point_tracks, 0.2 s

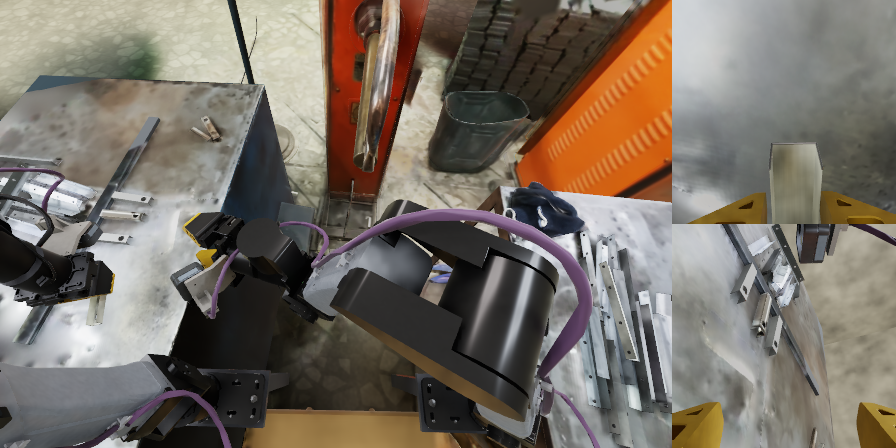R -239 31 480, -94 -21 28, -2 -76 -65, 56. L -414 114 486, 2 46 89, 97 -21 9, 18. Camera 539, -1 -45 -89
0: (256.8, 259.3, 0.446)
1: (203.9, 257.4, 0.504)
2: (188.7, 225.6, 0.455)
10: (28.8, 267.4, 0.379)
11: (109.0, 287.0, 0.488)
12: (86.0, 292.0, 0.484)

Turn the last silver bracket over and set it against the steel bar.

0: (229.0, 258.1, 0.444)
1: (179.1, 251.6, 0.502)
2: (157.3, 224.6, 0.445)
10: (19.3, 263.1, 0.371)
11: (100.3, 280.2, 0.482)
12: (81.5, 291.9, 0.473)
